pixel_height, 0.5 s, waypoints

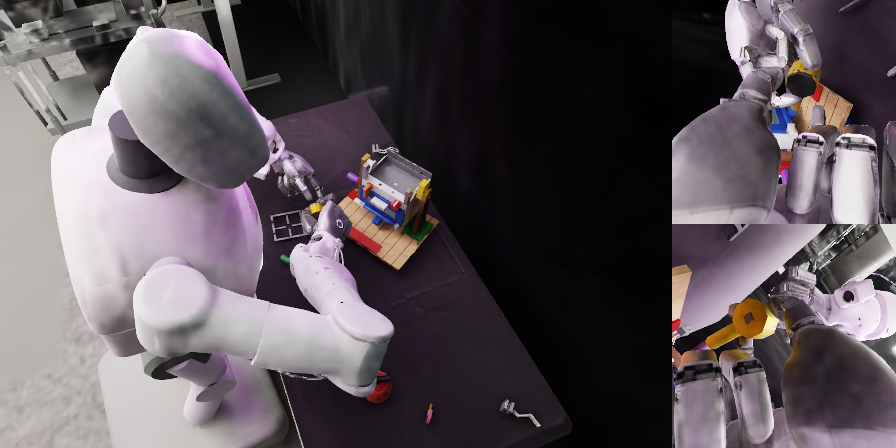R -65 952 702, -38 60 70, -86 5 -50, 30, tips -51 -75 196, -49 -115 197, -27 -77 96, -7 -80 91, 11 -88 81. L -76 946 726, 35 21 -91, 37 87 34, 48, tips -53 67 196, -53 126 197, -27 77 97, -6 80 92, 12 87 83. Camera 1063, -1 83 56, 100 1 0

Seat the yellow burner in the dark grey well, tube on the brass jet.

R315208110500500500487t500500500m500500500r500500500l500500500 L312202115500500500499l500500500
